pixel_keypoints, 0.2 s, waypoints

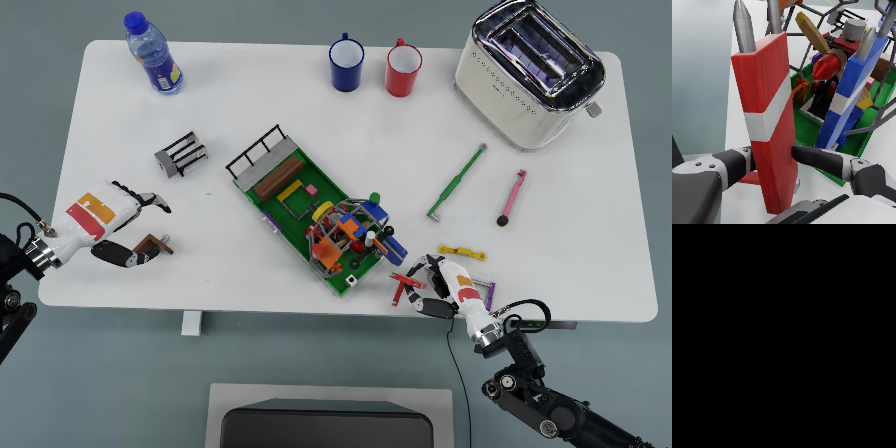R 125 99 933, -89 -9 45, 19 -97 17, 9, tips -8 116 202, -9 150 204, -16 119 145, -37 123 145, -55 128 144. L -290 10 832, 55 28 79, 39 -92 5, 64, tips -16 104 186, -13 192 188, 1 134 131, 21 141 129, 39 150 128. Camera 1023, 0 -29 -96

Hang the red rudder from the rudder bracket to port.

R619619511553600507557584507t500499500i500500500m500500500 L251475499332471500309547500t500501500i500500500
